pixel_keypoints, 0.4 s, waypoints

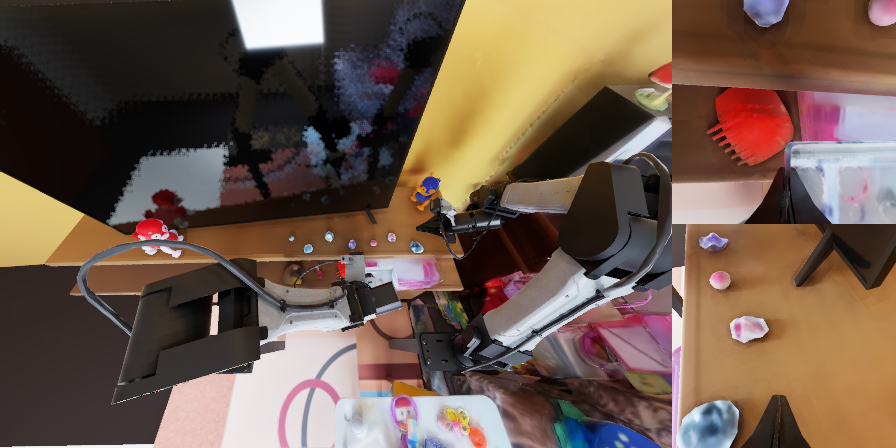R 274 14 607, -80 17 58, 20 -83 52, 0. L 67 163 586, 14 -15 98, 98 -12 -16, 2. Camera 576, -1 -52 -85

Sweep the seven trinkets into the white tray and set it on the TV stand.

R628498501584511501584504501 L554600547550570539546571536
